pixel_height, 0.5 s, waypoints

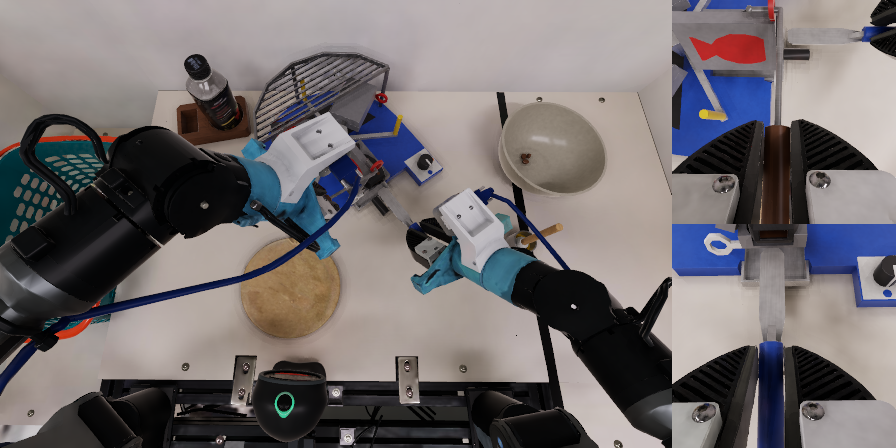R 141 496 141, -38 76 53, 82 0 58, 16. L -19 414 163, 40 87 29, 59 0 -81, 15. Camera 588, 0 95 30, 100 0 0

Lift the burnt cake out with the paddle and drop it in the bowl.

R421231092501501500484 L310210174501500500485
